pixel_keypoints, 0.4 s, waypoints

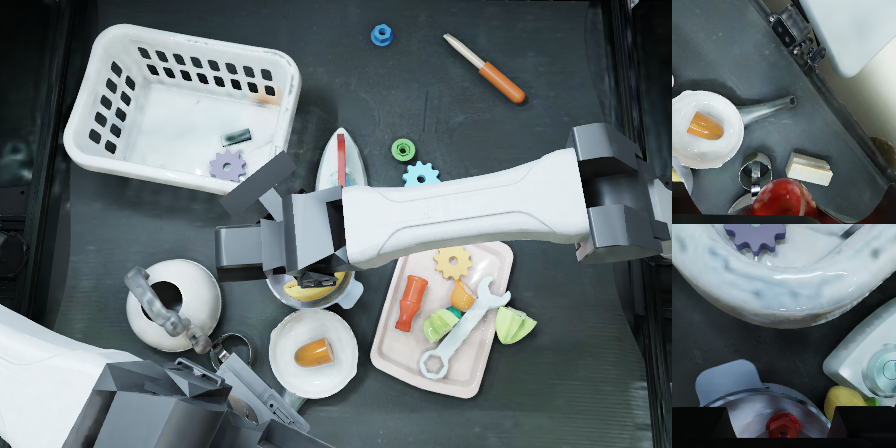R -22 47 699, -14 -8 99, 78 -62 6, 23. L -124 186 527, 2 41 91, -67 68 -30, 51. Camera 718, -1 -21 -98

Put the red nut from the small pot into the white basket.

R495572499478557500491542498 L346749500357807502402733498
